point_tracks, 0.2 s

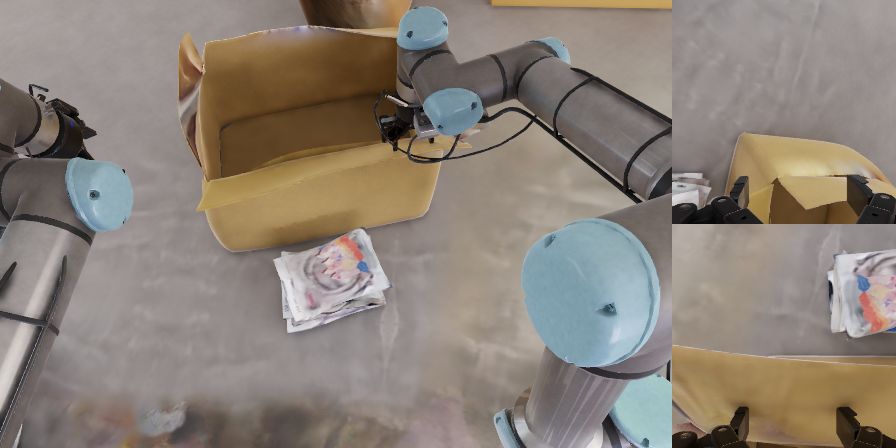R 164 -174 970, 10 40 91, -98 20 2, 73. L -407 -113 778, -1 8 100, -39 -92 7, 82. Camera 1162, -11 -47 -87
0: (416.0, 107.0, 0.861)
1: (434.0, 138.3, 0.969)
2: (391.2, 147.1, 0.971)
10: (57.0, 139.4, 0.659)
11: (88.9, 131.3, 0.782)
12: (109.8, 185.3, 0.775)

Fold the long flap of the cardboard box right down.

0: (417.1, 118.4, 0.873)
1: (434.0, 147.2, 0.983)
2: (392.1, 155.7, 0.984)
10: (61.2, 133.2, 0.666)
11: (94.6, 125.4, 0.790)
12: (111.1, 180.3, 0.782)
